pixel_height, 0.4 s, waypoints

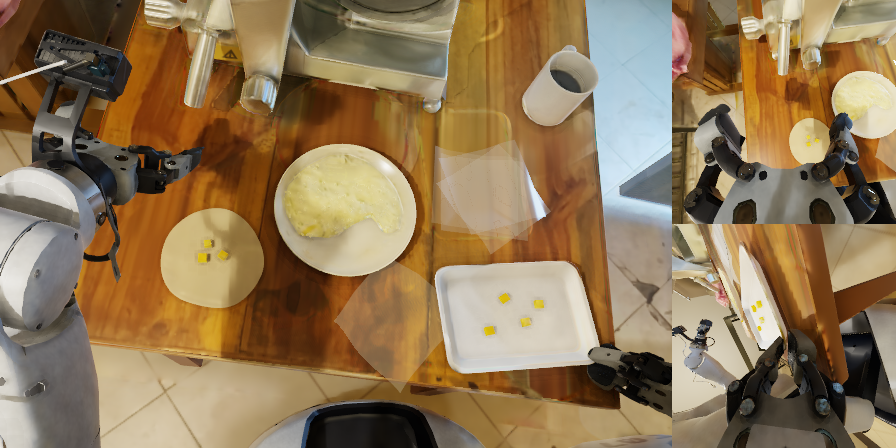R 436 680 83, -63 58 52, 45 82 -36, 4. L -161 513 293, 17 60 78, 97 2 -23, 120. Camera 698, 10 93 36, 99 -11 0

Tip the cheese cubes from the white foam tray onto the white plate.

R611353054500500500497
